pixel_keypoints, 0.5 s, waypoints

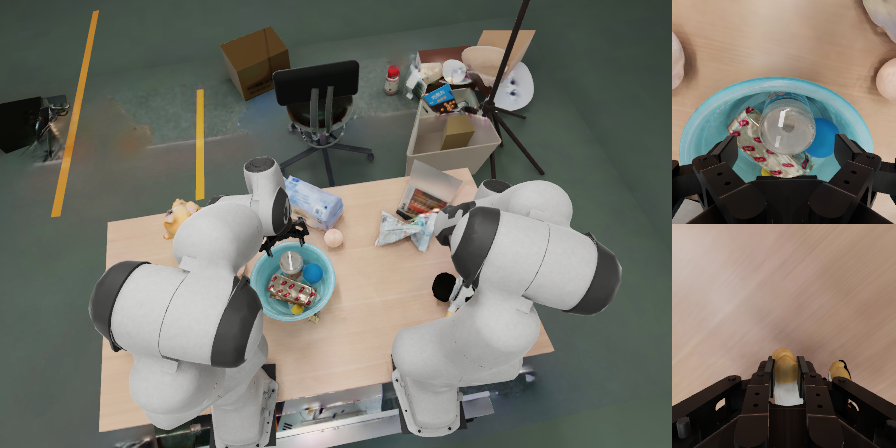R 389 136 1181, 1 69 72, 83 40 -39, 19. L -144 71 1141, 8 63 77, 93 -33 17, 85. Camera 1179, -1 -47 -89

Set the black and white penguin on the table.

R637534518624570514630574520 L447516538472544533438561536
